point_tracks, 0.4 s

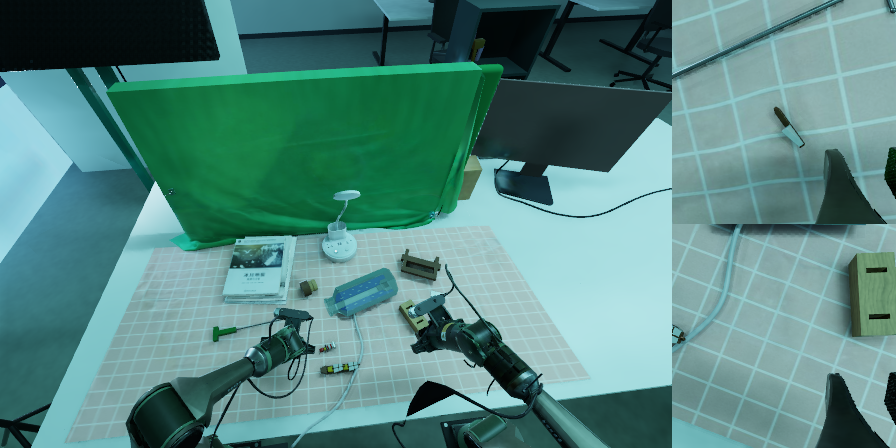R 231 285 750, -17 31 93, 90 -34 27, 28. L -137 349 828, -15 40 90, 98 20 7, 28. Camera 916, -2 -66 -75
0: (449.7, 336.0, 0.638)
1: (417.4, 337.8, 0.744)
2: (432.4, 329.7, 0.757)
10: (288.0, 344.6, 0.720)
11: (296.4, 347.0, 0.830)
12: (280.0, 344.1, 0.827)

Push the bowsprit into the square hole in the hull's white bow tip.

0: (449.7, 336.0, 0.638)
1: (417.2, 337.8, 0.743)
2: (432.5, 329.6, 0.757)
10: (280.1, 345.5, 0.725)
11: (290.0, 345.3, 0.838)
12: (273.2, 348.8, 0.828)
